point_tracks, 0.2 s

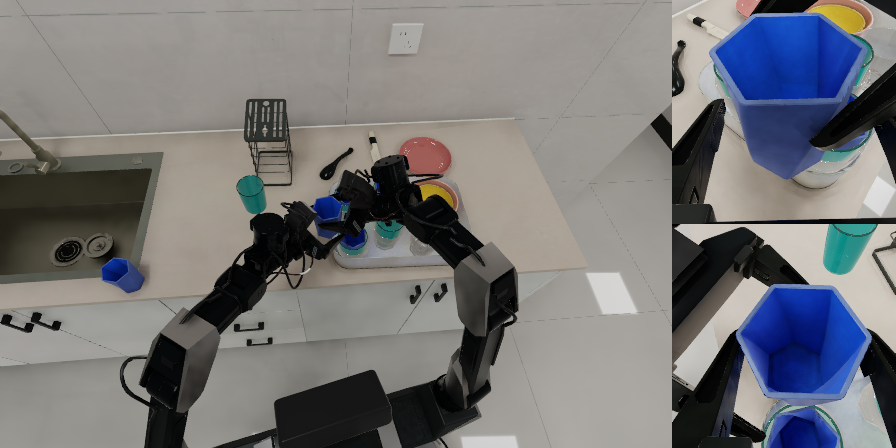R -18 -27 782, -87 4 50, 24 -83 50, 67. L -19 -5 801, 69 -44 57, 70 63 -35, 94. Camera 869, 2 -52 -85
0: (377.1, 208.6, 0.722)
1: (322.7, 228.2, 0.760)
2: (332.6, 196.9, 0.804)
10: (287.7, 246.7, 0.733)
11: (345.1, 237.5, 0.781)
12: (311.1, 206.7, 0.822)

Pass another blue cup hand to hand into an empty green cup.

0: (377.1, 208.9, 0.721)
1: (324.8, 220.8, 0.768)
2: (329.9, 204.3, 0.791)
10: (286.7, 246.8, 0.732)
11: (344.3, 237.5, 0.781)
12: (309.5, 206.6, 0.822)
